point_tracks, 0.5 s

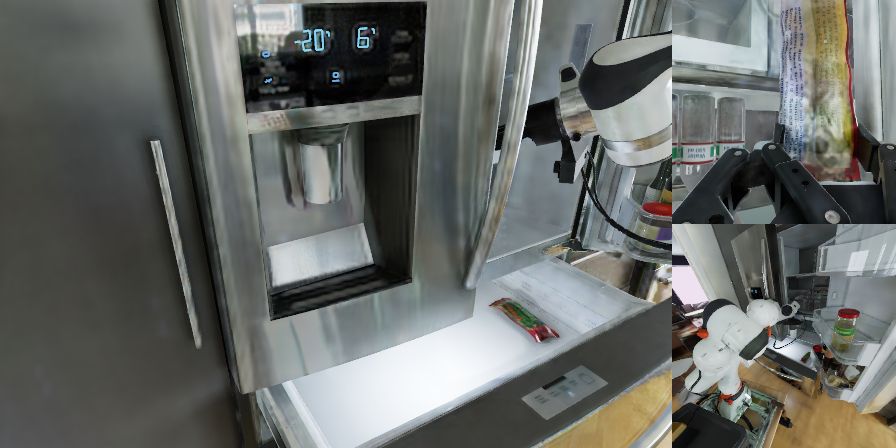R 263 -153 842, -74 16 65, -57 37 -73, 56. Camera 501, -3 -90 -43
0: (536.0, 126.4, 0.763)
1: (478.1, 140.6, 0.870)
2: (464.6, 150.0, 0.814)

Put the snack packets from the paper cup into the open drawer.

0: (577.9, 126.8, 0.738)
1: (512.4, 155.4, 0.827)
2: (508.9, 160.7, 0.798)
